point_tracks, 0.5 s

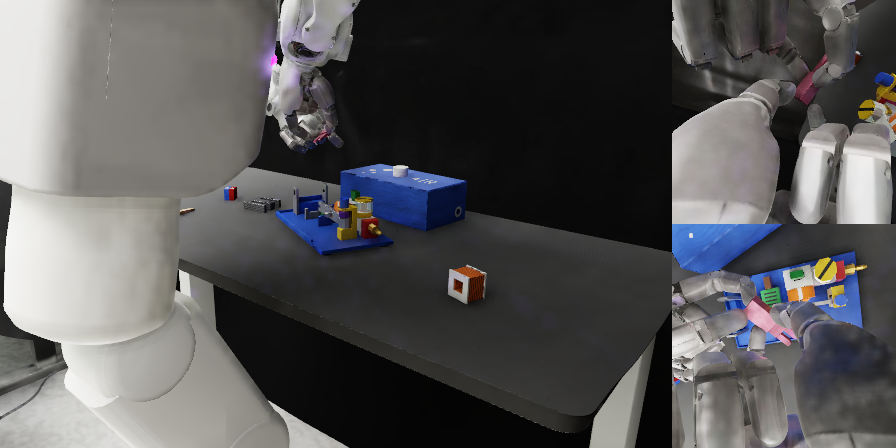R -22 -171 1056, 54 61 58, 77 -10 -62, 15, tips -39 -87 192, -37 -109 193, -19 -80 97, 0 -82 92, 20 -87 81. L -15 -181 1078, 29 25 -92, 41 84 36, 22, tips -42 85 194, -39 113 195, -17 78 100, 1 80 93, 21 82 84. Camera 347, 0 -95 -30
0: (286.3, 84.8, 0.987)
1: (317.2, 134.5, 1.068)
2: (331.6, 130.8, 1.045)
3: (-0.039, -0.087, 0.192)
4: (-0.037, -0.109, 0.193)
5: (-0.019, -0.080, 0.097)
6: (0.000, -0.082, 0.092)
7: (0.020, -0.087, 0.081)
10: (312.6, 124.3, 1.189)
11: (332.6, 139.5, 1.086)
12: (323.6, 119.9, 1.071)
13: (-0.042, 0.085, 0.194)
14: (-0.039, 0.113, 0.195)
15: (-0.017, 0.078, 0.100)
16: (0.001, 0.080, 0.093)
17: (0.021, 0.082, 0.084)

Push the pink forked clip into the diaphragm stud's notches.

0: (286.3, 84.8, 0.987)
1: (320.3, 133.7, 1.063)
2: (328.4, 131.6, 1.050)
5: (-0.019, -0.080, 0.096)
7: (0.020, -0.088, 0.081)
10: (313.6, 124.6, 1.183)
11: (334.1, 140.4, 1.080)
12: (324.6, 119.9, 1.064)
13: (-0.041, 0.085, 0.194)
